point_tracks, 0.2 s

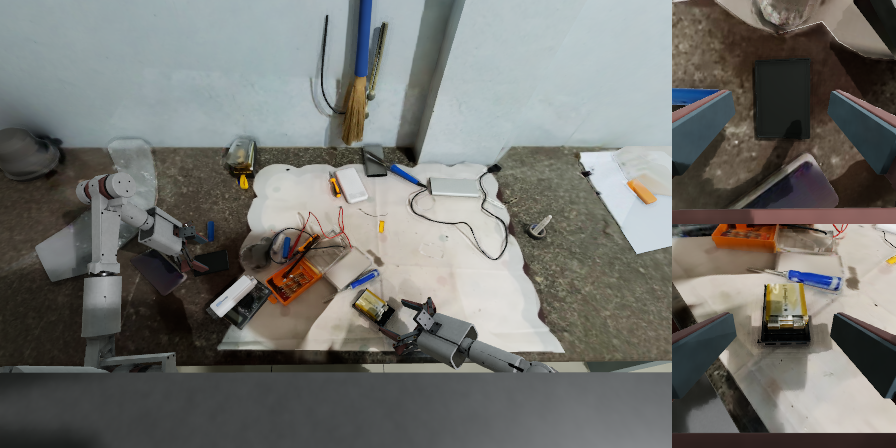R 132 215 751, -58 -7 81, 66 -63 41, 78. L -350 85 857, 33 45 83, 24 81 -54, 78. Base. Head 0 56. Camera 806, 0 -55 -83
0: (434.6, 333.7, 0.653)
1: (379.7, 331.7, 0.731)
2: (404.2, 300.6, 0.771)
10: (171.5, 236.8, 0.757)
11: (205.6, 272.0, 0.830)
12: (205.0, 240.4, 0.883)
base: (0.000, 0.000, 0.000)
head: (0.000, 0.979)

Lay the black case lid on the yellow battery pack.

0: (434.6, 333.7, 0.653)
1: (379.6, 331.7, 0.731)
2: (404.2, 300.5, 0.771)
10: (175.3, 241.9, 0.780)
11: (208.1, 275.9, 0.852)
12: (207.6, 244.7, 0.905)
head: (0.000, 0.977)
